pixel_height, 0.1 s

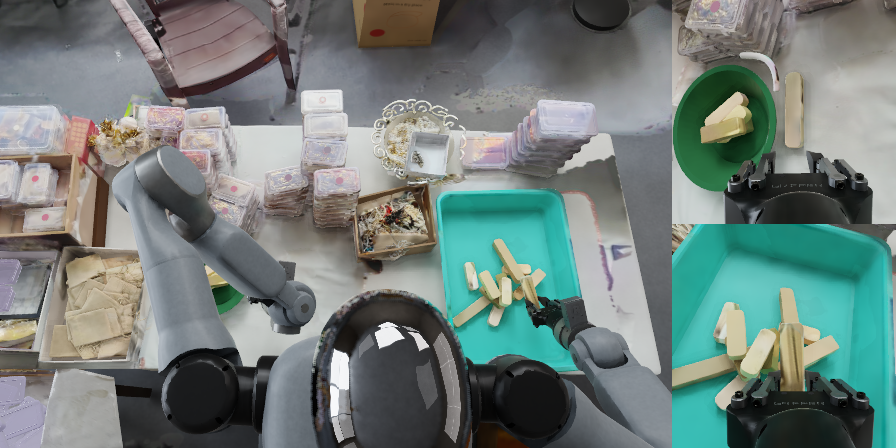R 521 1233 260, -3 84 54, 96 -12 24, 29. L -182 1242 276, -34 90 28, 93 36 -2, 38. Camera 1329, 1 94 35, 100 -1 0

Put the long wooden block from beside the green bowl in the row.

R533299105500500501471 L259293088501501500499
